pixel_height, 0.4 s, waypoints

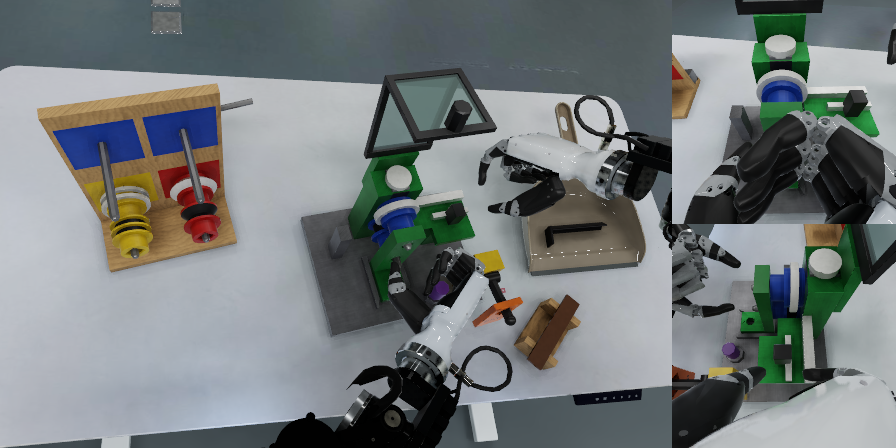R 324 582 323, -62 77 -16, -26 0 97, 33, tips -34 97 197, -38 155 216, -44 110 161, -64 116 153, -85 122 146. L 226 614 224, -21 62 76, 97 2 25, 60, tips 39 96 193, 41 186 204, 46 120 151, 68 124 144, 89 128 137. Camera 762, 16 90 40, 98 -18 0

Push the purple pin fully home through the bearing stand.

R488194180500500500505t500500500i500500500 L443289096481546501506t500501500i500499500l500500500
